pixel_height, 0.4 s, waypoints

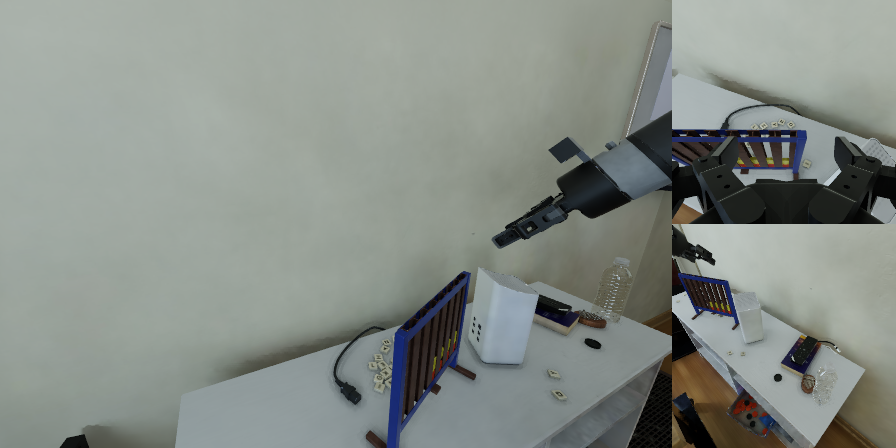R 300 152 449, -52 70 50, 69 0 73, 84. Camera 503, 0 28 96, 100 0 0

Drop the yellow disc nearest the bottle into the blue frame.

R507234354500500500500
